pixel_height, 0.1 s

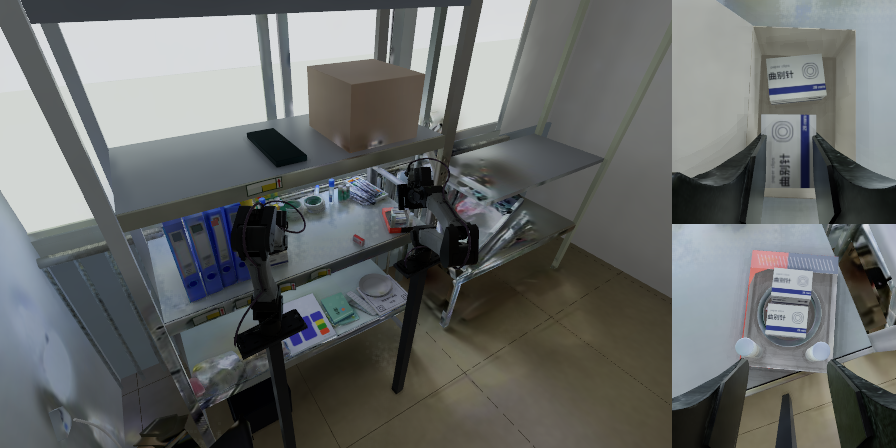R 294 763 1207, -16 54 83, 98 1 18, 62. L -241 839 1023, -33 56 76, 91 -1 41, 32. Camera 901, 0 58 82, 100 0 0

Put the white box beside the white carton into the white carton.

R407206138500500500501 L274247058498500499489
